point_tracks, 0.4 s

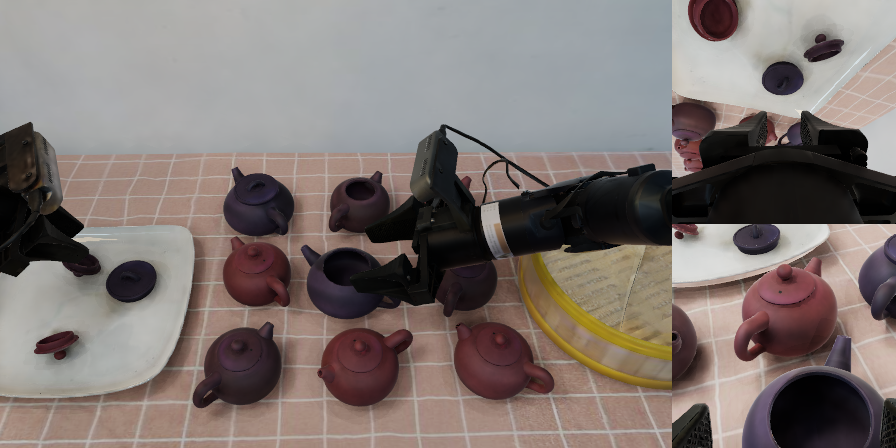R 38 36 606, -86 20 48, 23 -67 71, 68. L -284 16 599, 50 39 77, -40 -69 60, 31. Camera 554, -1 -69 -73
0: (478.5, 235.3, 0.549)
1: (362.5, 287.1, 0.575)
2: (378.1, 229.3, 0.637)
10: (-43.9, 191.0, 0.506)
11: (68.7, 223.0, 0.614)
12: (73.9, 256.5, 0.583)

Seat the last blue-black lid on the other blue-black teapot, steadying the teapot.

0: (476.8, 220.9, 0.545)
1: (358.5, 269.8, 0.573)
2: (375.2, 210.1, 0.632)
10: (-31.9, 196.1, 0.520)
11: (77.5, 228.4, 0.626)
12: (81.7, 261.8, 0.594)
